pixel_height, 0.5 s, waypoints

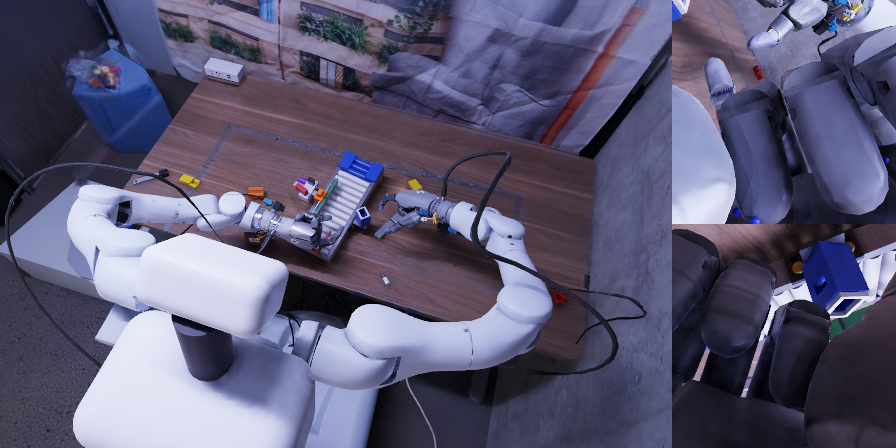R 141 1092 667, -48 87 -10, 16 -2 -99, 64, tips -58 -127 242, -54 -204 242, -19 -136 143, 4 -133 146, 21 -137 140. L -8 1096 663, 77 1 64, 63 -23 -74, 44, tips -85 139 217, -84 193 218, -35 142 113, -14 142 110, 7 145 107. Camera 1221, 0 86 51, 100 0 0

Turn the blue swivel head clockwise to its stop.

R387220130500500500502t500500500i500501500m500500500 L323225140481484496503t500500500i500499500m500500500
